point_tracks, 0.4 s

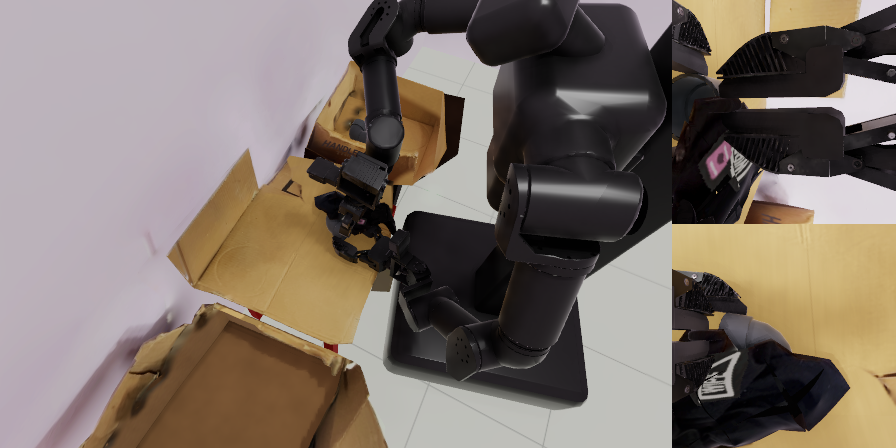R 37 8 1008, -10 44 89, 51 -75 42, 9. L 17 16 1060, -78 -48 40, 62 -67 41, 58. Camera 1031, 0 -52 -86
0: (356.2, 205.3, 0.900)
1: (347.0, 231.1, 1.002)
2: (352.4, 222.9, 1.014)
10: (377.3, 251.3, 1.011)
11: (350.4, 220.4, 1.076)
12: (333.3, 239.3, 1.044)

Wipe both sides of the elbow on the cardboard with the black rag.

0: (342.0, 195.9, 0.918)
1: (335.7, 220.7, 1.022)
2: (339.4, 215.2, 1.030)
10: (377.3, 251.4, 1.011)
11: (346.0, 225.4, 1.067)
12: (337.9, 234.3, 1.052)
